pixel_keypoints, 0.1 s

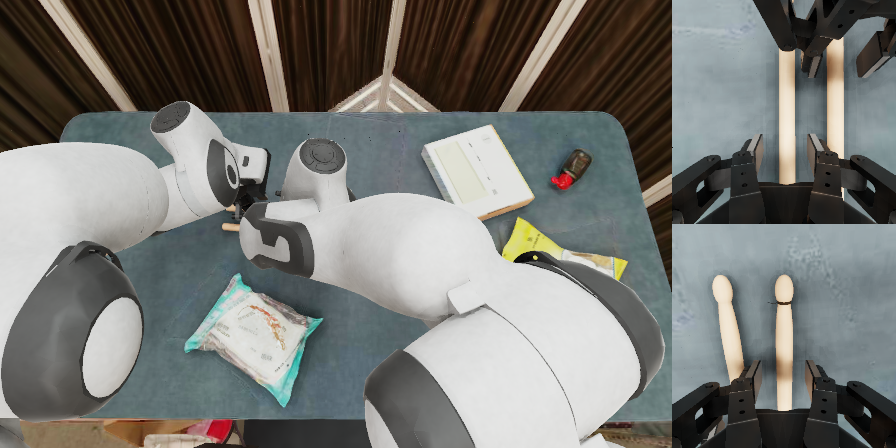R -96 10 908, -23 34 91, -9 93 -37, 39. L -171 -42 927, 25 38 89, -9 93 -36, 40. Camera 876, -1 -37 -93

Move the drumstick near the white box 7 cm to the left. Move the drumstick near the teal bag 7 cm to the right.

R466457428458471439455515435 L388413431414473440418439439
